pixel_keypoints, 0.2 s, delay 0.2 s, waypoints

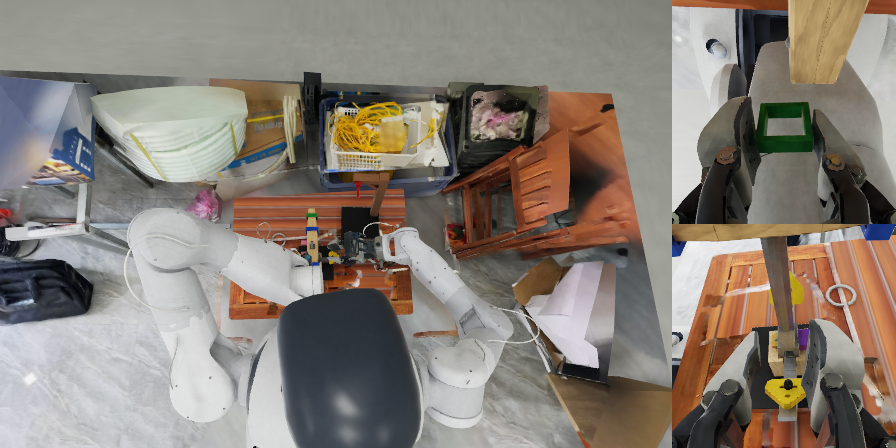R -20 93 1192, -97 10 22, -1 -92 39, 29. L -74 232 1073, 3 39 92, 99 -11 1, 36. Camera 1325, 0 -30 -95

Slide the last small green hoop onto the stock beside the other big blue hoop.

R529539500492552503492535498 L472604501483615502470617503
